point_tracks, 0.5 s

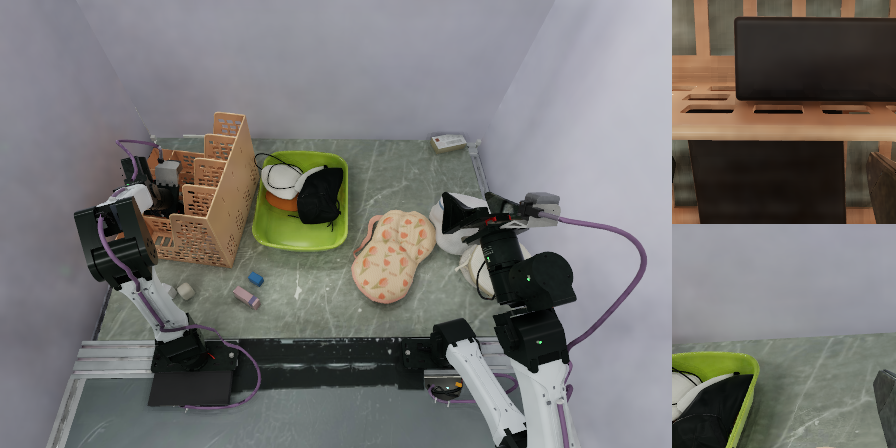R 244 -49 658, -15 -93 33, 95 -4 30, 90. L -467 -38 1071, 5 -6 100, 99 10 -4, 86. Camera 957, 4 -52 -85
0: (488.5, 260.9, 0.619)
1: (443.9, 197.8, 0.641)
2: (494.5, 196.6, 0.675)
10: (156.7, 212.3, 0.951)
11: (196.1, 213.0, 1.069)
12: (161.3, 209.4, 1.073)

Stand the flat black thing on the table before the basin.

0: (488.5, 261.0, 0.619)
1: (443.9, 197.8, 0.641)
2: (494.6, 196.6, 0.675)
10: (159.4, 214.8, 0.967)
11: (197.7, 214.7, 1.085)
12: (163.0, 211.1, 1.088)
